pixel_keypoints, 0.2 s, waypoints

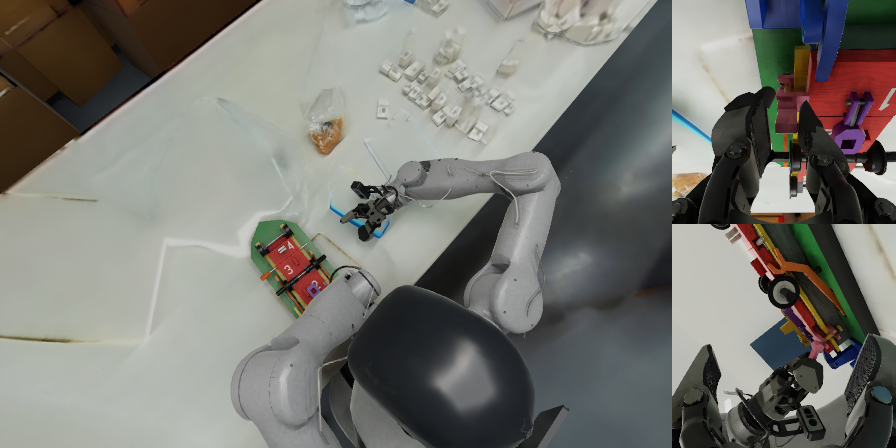R 45 18 1108, -78 59 23, 56 48 68, 99. L 24 205 1056, -8 19 98, -78 60 -18, 16. Camera 1186, 0 -30 -95

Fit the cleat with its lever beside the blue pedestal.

R546474500503494497525523503 L515608506506612506514603505
